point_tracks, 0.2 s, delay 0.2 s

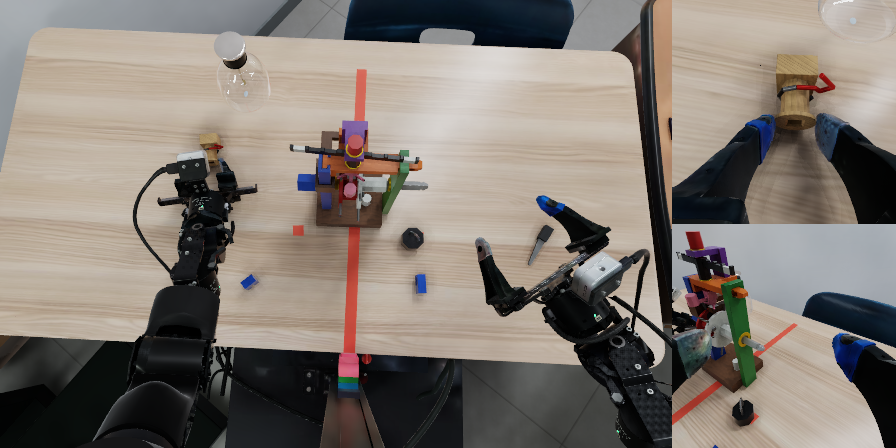R 223 -3 545, -54 -82 18, 84 -53 13, 92. L -227 -110 784, -13 -74 66, 99 -14 4, 30. Camera 762, 0 -22 -98
0: (573.0, 302.1, 0.524)
1: (477.1, 244.8, 0.538)
2: (546.5, 198.4, 0.552)
10: (206.7, 210.8, 0.704)
11: (225.0, 161.8, 0.785)
12: (197.4, 165.4, 0.782)

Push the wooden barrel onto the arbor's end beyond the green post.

0: (551.0, 310.2, 0.523)
1: (450.5, 262.1, 0.551)
2: (515.4, 208.2, 0.534)
10: (203.0, 221.2, 0.654)
11: (214.7, 167.3, 0.731)
12: (202.7, 168.1, 0.730)
